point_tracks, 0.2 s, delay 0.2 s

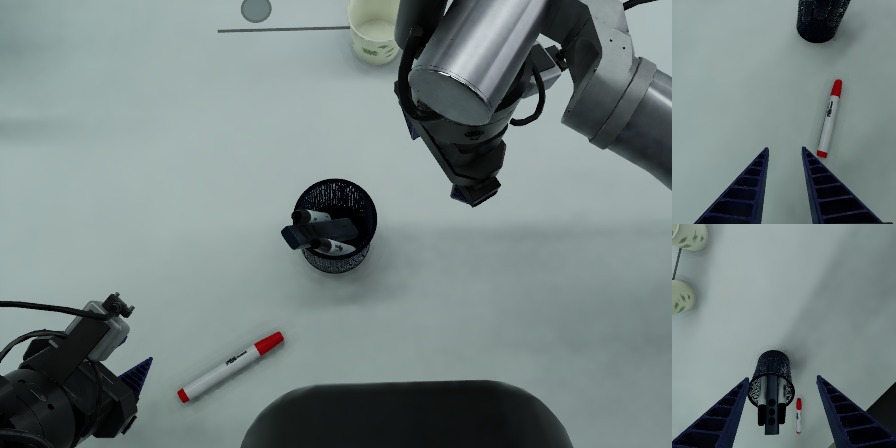R 101 -62 976, 2 23 97, 53 83 -21, 70. L -212 133 1028, 40 -28 87, 77 62 -15, 35. Camera 1129, 0 -24 -97
0: (448.5, 122.1, 0.859)
1: (413.3, 125.6, 0.985)
2: (462.7, 199.0, 0.967)
10: (59.0, 401.8, 0.924)
11: (152.6, 368.4, 1.024)
12: (114.2, 334.9, 1.033)

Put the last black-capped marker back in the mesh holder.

0: (451.4, 120.4, 0.857)
1: (421.7, 120.6, 0.984)
2: (471.8, 194.5, 0.965)
10: (59.1, 402.1, 0.924)
11: (153.1, 368.9, 1.024)
12: (114.0, 334.7, 1.033)
